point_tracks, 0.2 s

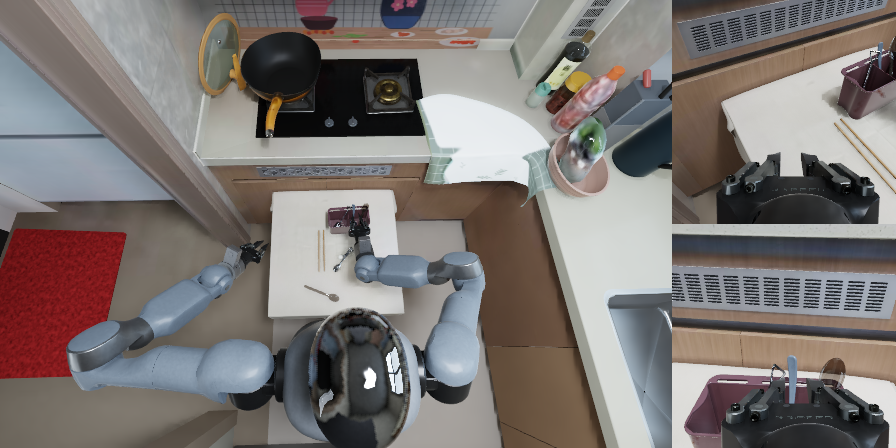R 87 -39 1367, -11 -70 71, 99 -12 3, 23. L -288 78 1251, 33 -34 88, 88 44 -16, 23. Camera 1416, 1 -35 -94
0: (360.1, 234.9, 1.282)
1: (351.0, 215.8, 1.366)
2: (360.5, 214.7, 1.367)
10: (247.4, 256.2, 1.145)
11: (269.2, 245.8, 1.248)
12: (260.2, 241.0, 1.254)

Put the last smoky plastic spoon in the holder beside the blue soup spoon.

0: (359.9, 239.6, 1.268)
1: (349.5, 221.0, 1.354)
2: (359.3, 219.5, 1.357)
10: (247.4, 256.2, 1.145)
11: (269.2, 245.9, 1.248)
12: (260.1, 241.0, 1.255)
